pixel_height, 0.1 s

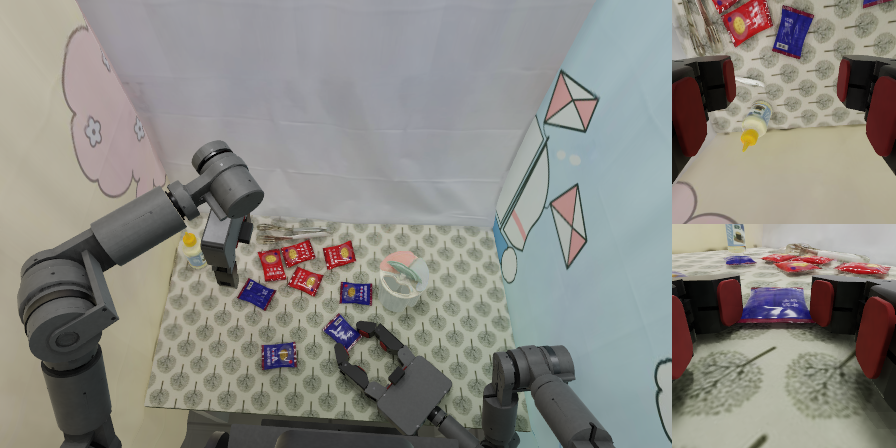R 44 1240 331, -71 15 69, 70 1 71, 50. L -240 994 464, -12 99 8, -19 6 -98, 106. Camera 1261, 0 87 49, 100 0 0

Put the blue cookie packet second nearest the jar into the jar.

R350337031500500500489 L237257266
